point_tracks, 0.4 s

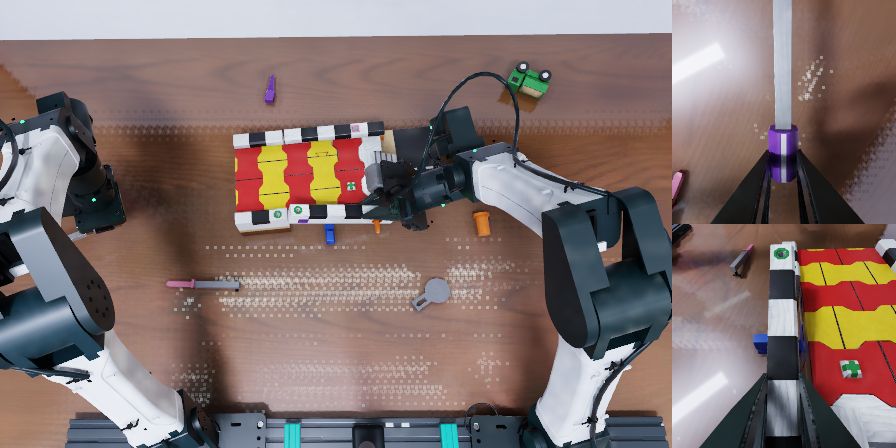R 52 -24 783, -84 26 47, -9 -93 36, 22. L -381 -4 789, -19 43 88, -38 -86 34, 19. Camera 794, -2 -35 -93
0: (435.2, 188.3, 0.727)
1: (368.6, 221.5, 0.776)
2: (365.8, 198.4, 0.791)
10: (88.6, 185.5, 0.683)
11: (105.7, 211.6, 0.795)
12: (110.7, 231.5, 0.782)

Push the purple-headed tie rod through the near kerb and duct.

0: (434.8, 185.9, 0.728)
1: (367.6, 213.0, 0.781)
2: (366.3, 202.0, 0.788)
10: (88.6, 185.6, 0.683)
11: (106.9, 216.4, 0.792)
12: (109.5, 226.7, 0.785)
